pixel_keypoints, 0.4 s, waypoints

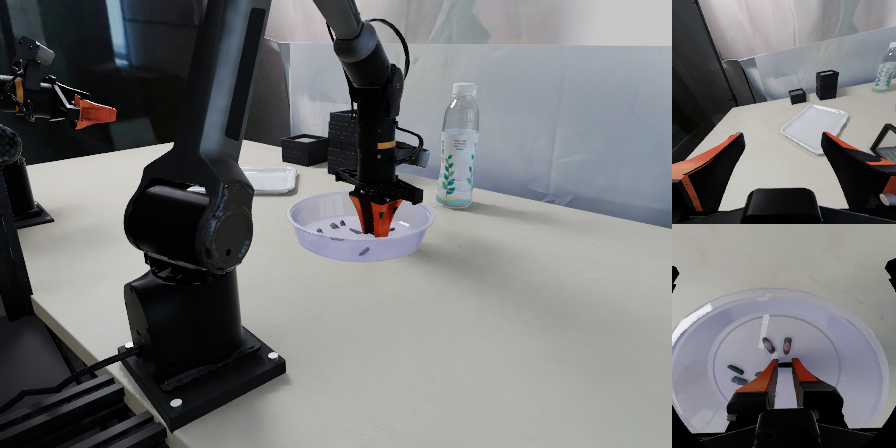R 63 5 753, 0 93 37, 68 27 -68, 21. L -444 -218 875, 63 -7 77, 72 41 -56, 100. Camera 289, 0 -93 -36

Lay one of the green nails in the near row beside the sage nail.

R516334462504447462526453480 L188311500
